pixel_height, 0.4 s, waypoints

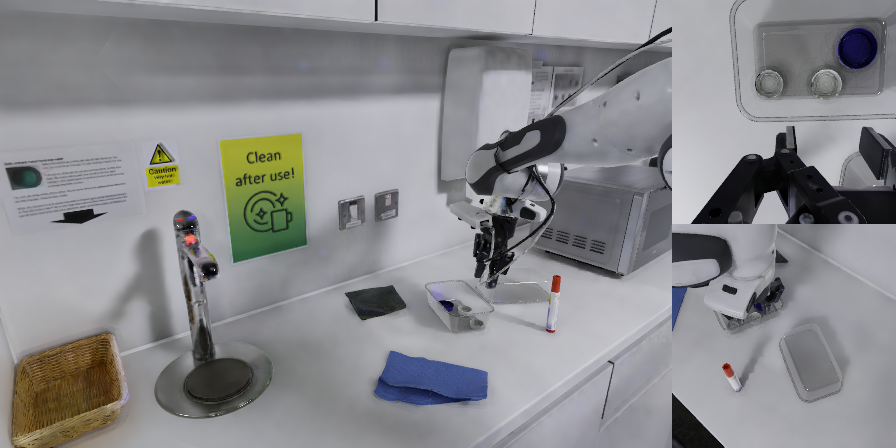R 345 439 890, -14 99 -4, -15 1 99, 54. Camera 533, -1 31 95, 100 2 0

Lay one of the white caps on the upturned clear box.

R467285077505496483499
